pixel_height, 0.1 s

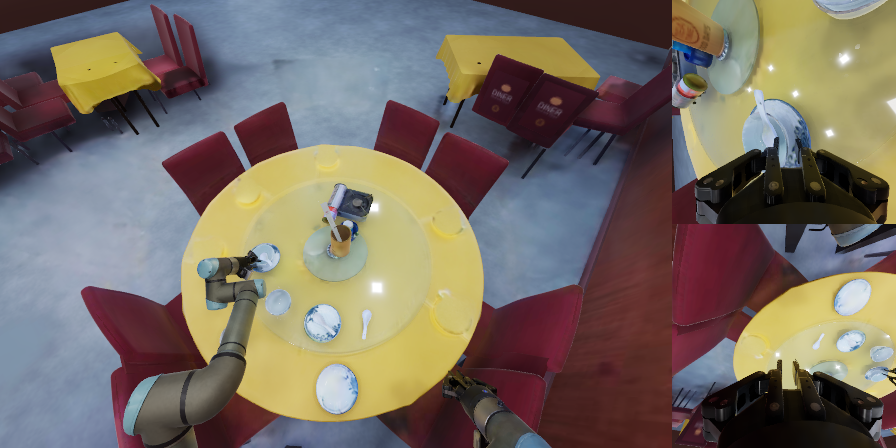R 330 818 39, 2 89 46, -100 0 5, 19. L -386 1147 529, 30 84 45, -47 54 -70, 27. Camera 1224, 0 83 55, 100 0 0

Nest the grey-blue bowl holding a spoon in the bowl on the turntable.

R455376407500500500501 L256263077500500500497
